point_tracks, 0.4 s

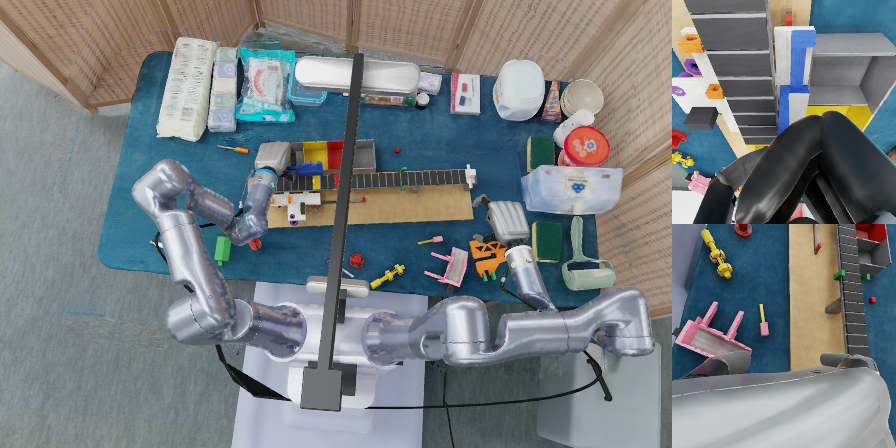R 352 -7 1191, -53 6 85, -4 -100 5, 69, tips -16 86 133, -23 146 135, -28 81 85, -45 82 78, -63 85 73. L -111 -147 1286, 51 24 83, -3 -96 29, 7, tips -6 95 112, 14 110 142, 16 84 79, 34 89 74, 51 87 66. Camera 1304, 0 -29 -96
0: (518.5, 217.7, 1.089)
1: (478.4, 239.1, 1.189)
2: (476.5, 203.5, 1.193)
3: (-0.016, 0.086, 0.133)
4: (-0.023, 0.146, 0.135)
5: (-0.028, 0.081, 0.085)
6: (-0.045, 0.082, 0.078)
7: (-0.063, 0.085, 0.073)
10: (266.6, 153.2, 1.187)
11: (294.7, 164.7, 1.290)
12: (294.7, 174.0, 1.282)
13: (-0.006, 0.095, 0.112)
14: (0.014, 0.110, 0.142)
15: (0.016, 0.084, 0.079)
16: (0.034, 0.089, 0.074)
17: (0.051, 0.087, 0.066)

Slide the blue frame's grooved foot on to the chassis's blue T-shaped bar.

0: (518.5, 217.5, 1.089)
1: (478.5, 240.2, 1.188)
2: (476.5, 202.1, 1.193)
3: (-0.015, 0.086, 0.132)
10: (263.8, 153.3, 1.186)
11: (292.3, 166.0, 1.288)
12: (292.2, 172.9, 1.282)
